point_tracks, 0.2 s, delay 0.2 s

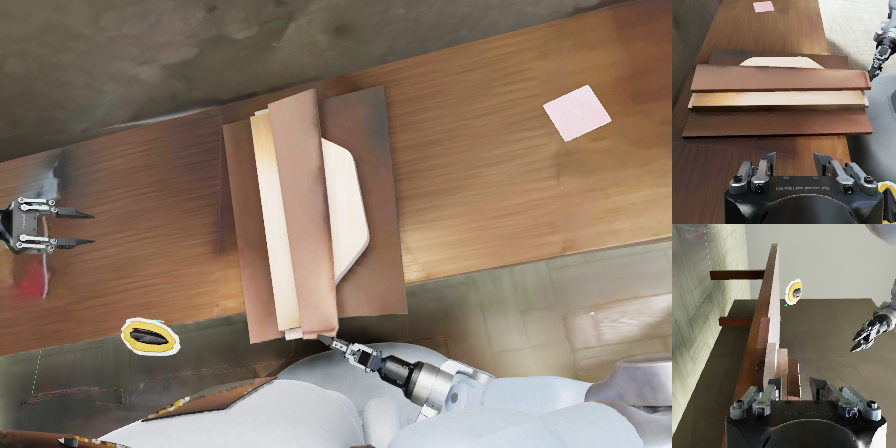R -22 218 969, -89 -34 30, -22 -26 -94, 31. L -438 9 902, 81 6 59, 15 95 -29, 44. Camera 1021, -21 -26 -94
0: (382.5, 365.5, 0.933)
1: (327.6, 339.5, 0.993)
2: (321.1, 338.1, 0.945)
10: (7.4, 225.1, 0.832)
11: (88.0, 246.2, 0.893)
12: (87.9, 212.0, 0.912)

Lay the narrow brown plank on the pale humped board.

0: (403.3, 377.3, 0.918)
1: (346.4, 350.1, 0.978)
2: (340.7, 349.2, 0.930)
10: (7.4, 225.2, 0.832)
11: (88.0, 246.2, 0.893)
12: (87.8, 212.0, 0.912)
